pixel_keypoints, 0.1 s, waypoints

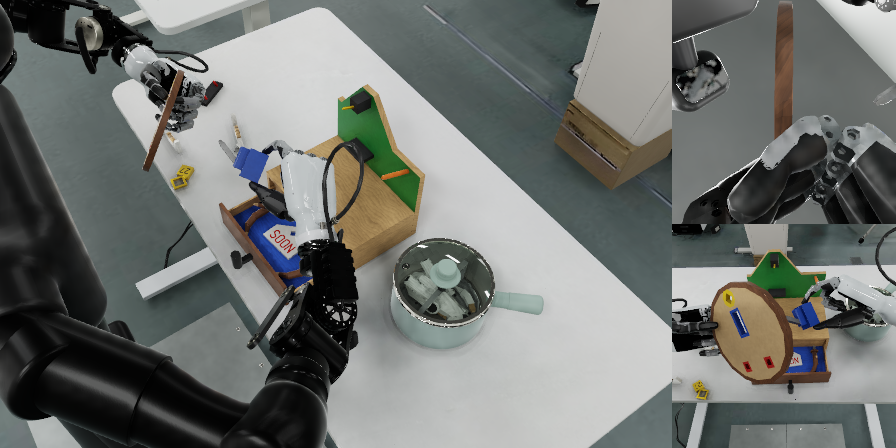R -113 -82 933, -88 -35 32, 36 -93 -1, 42, tips -68 127 182, -66 182 195, -65 125 143, -84 131 130, -103 137 119. L -246 -188 939, 22 27 -94, 89 34 31, 8, tips 38 119 194, 42 163 208, 45 124 154, 66 127 145, 87 134 139. Camera 998, 0 -59 -81

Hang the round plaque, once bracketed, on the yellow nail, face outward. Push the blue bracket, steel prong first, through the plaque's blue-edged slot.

R484429500409398493414379493 L337300493341312490327304493
